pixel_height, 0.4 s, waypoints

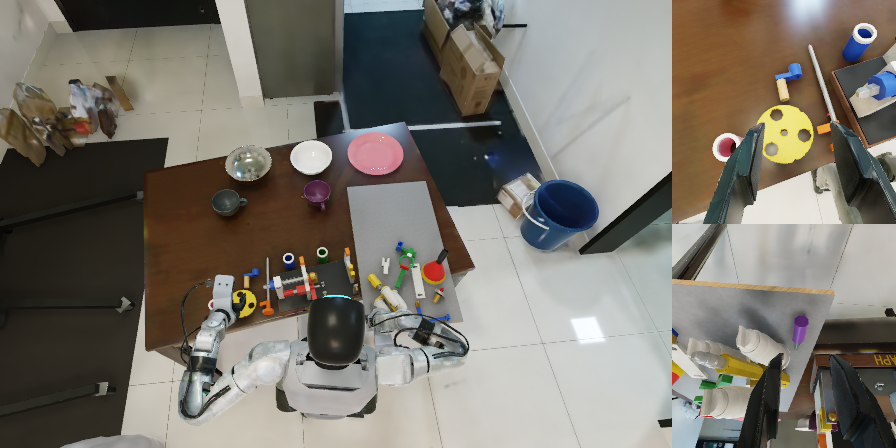R 124 1169 361, -5 94 34, -99 0 -14, 35. L -288 1086 406, 10 62 78, 99 -1 -12, 49. Camera 1235, 0 86 51, 100 0 0

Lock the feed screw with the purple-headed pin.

R374318023501501499501 L235295149500500500501
